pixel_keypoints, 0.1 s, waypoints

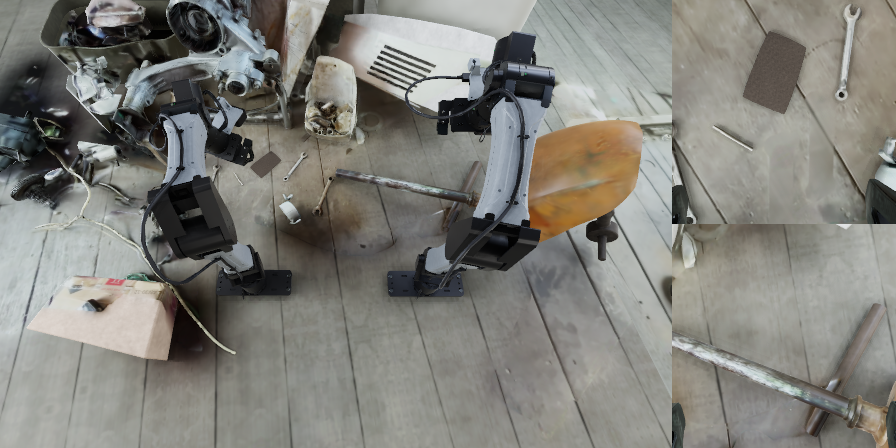R 282 -220 724, -2 -6 100, 100 1 2, 98. L -269 -193 863, 18 4 98, 93 32 -18, 89. Camera 879, 0 -42 -91

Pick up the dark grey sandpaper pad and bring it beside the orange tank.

L381381591421409573395385578
